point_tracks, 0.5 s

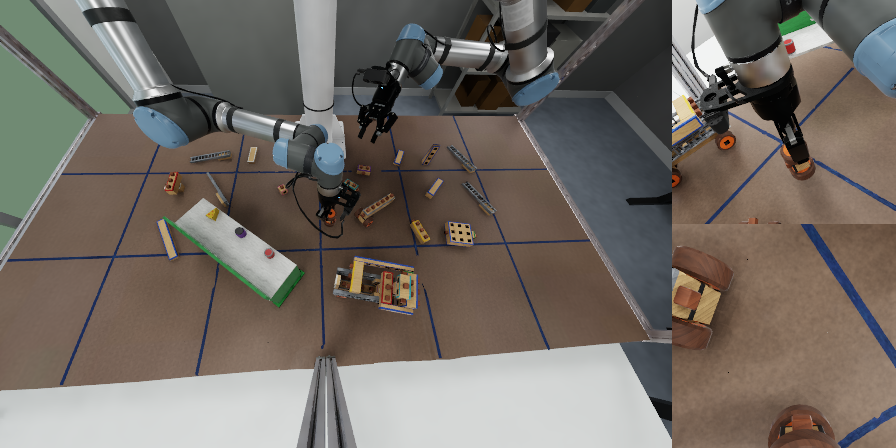R -28 -43 799, -4 42 91, -48 79 -38, 51. L 107 -299 710, -40 87 29, -70 -49 51, 53. Camera 809, 5 -42 -91
0: (329.2, 196.5, 0.690)
1: (333.2, 206.2, 0.812)
2: (324.1, 220.2, 0.785)
10: (383.1, 101.7, 0.675)
11: (358.9, 134.9, 0.728)
12: (375.4, 140.7, 0.691)

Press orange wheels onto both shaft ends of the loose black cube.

0: (331.1, 200.4, 0.698)
1: (332.4, 213.2, 0.813)
2: (328.6, 219.5, 0.801)
10: (383.1, 101.6, 0.675)
11: (358.8, 134.8, 0.729)
12: (375.4, 140.7, 0.691)
